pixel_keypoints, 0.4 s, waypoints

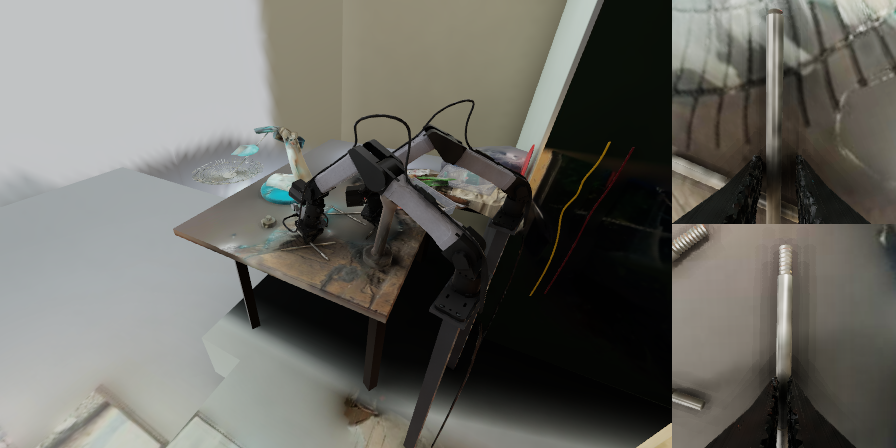R 166 3 1147, 18 58 80, 86 29 -41, 7. L -101 59 1061, -18 70 69, 81 -29 51, 24. Camera 645, 0 -84 -55

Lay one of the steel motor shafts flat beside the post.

R540472500539498502548502497 L478490500478523497470527502
